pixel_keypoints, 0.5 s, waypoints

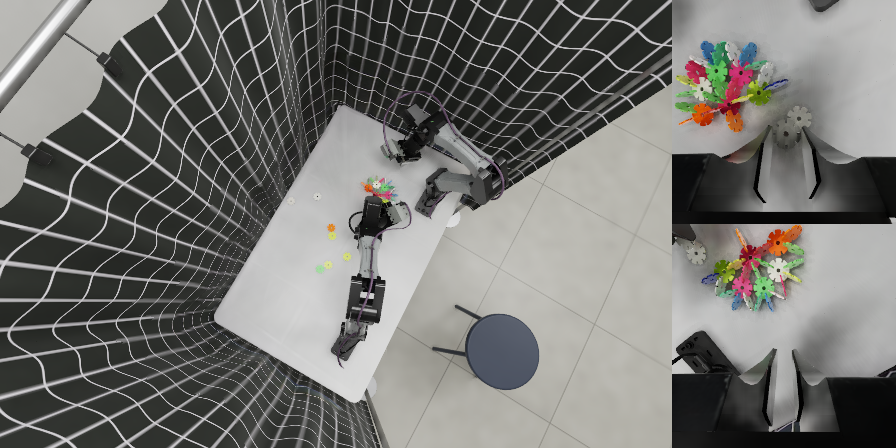R 238 -225 1342, -49 44 75, -40 -88 26, 15. L 176 -32 1370, 54 -31 79, 46 89 3, 30. Camera 1385, 1 -21 -98

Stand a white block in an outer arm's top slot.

R586378499566414500561398501 L551482463551482484551473483
